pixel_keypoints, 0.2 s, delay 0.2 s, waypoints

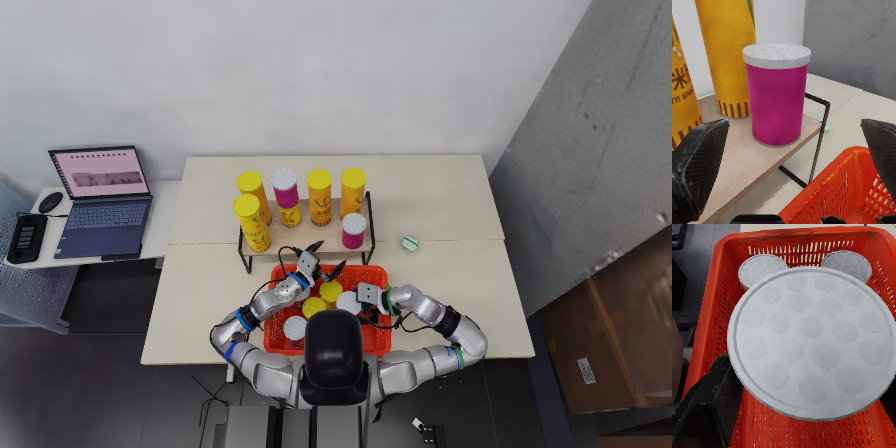R 40 226 1013, -82 27 51, 4 -86 52, 66. L -10 81 1049, 70 -59 40, 71 61 -35, 81. Camera 1174, 1 -51 -86

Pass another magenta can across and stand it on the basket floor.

R546632524508664524508624516 L471574509514551513487516514
